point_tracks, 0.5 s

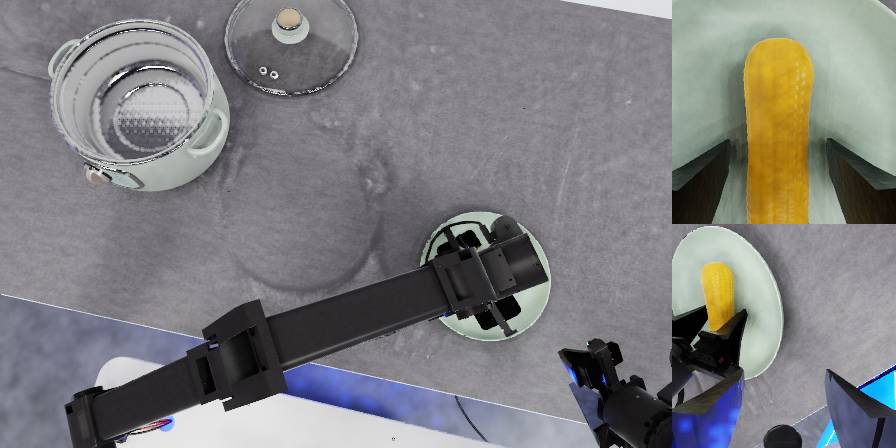R 300 189 656, -24 -20 95, 41 87 28, 51. L 223 84 793, 36 6 93, 47 85 -23, 59. Camera 806, 0 -26 -96
0: (648.0, 425.9, 0.542)
1: (563.5, 350.1, 0.647)
2: (579.2, 394.0, 0.666)
10: (472.1, 282.0, 0.681)
11: (494.6, 301.2, 0.784)
12: (467.3, 256.0, 0.802)

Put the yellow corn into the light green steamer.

0: (647.8, 425.9, 0.543)
1: (563.3, 349.8, 0.647)
2: (579.1, 394.3, 0.667)
10: (472.9, 282.6, 0.681)
11: (488.1, 290.0, 0.789)
12: (474.7, 267.6, 0.798)
